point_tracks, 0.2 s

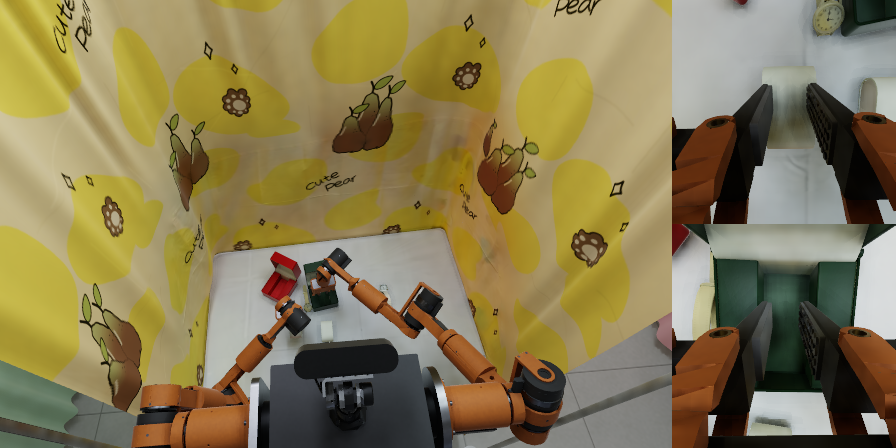R -52 260 1566, -4 33 94, 97 -23 13, 20. L -147 350 1457, 1 38 93, 100 -8 2, 26. Camera 1481, -3 -57 -82
0: (323.0, 285.8, 1.453)
1: (317.4, 293.0, 1.564)
2: (327.6, 290.4, 1.569)
10: (291.1, 316.1, 1.346)
11: (301.2, 321.3, 1.458)
12: (288.5, 322.4, 1.457)

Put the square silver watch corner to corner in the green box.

0: (326.4, 285.9, 1.453)
1: (320.5, 293.3, 1.563)
2: (331.2, 290.7, 1.569)
10: (295.4, 316.7, 1.350)
11: (303.8, 322.1, 1.461)
12: (293.8, 322.8, 1.460)
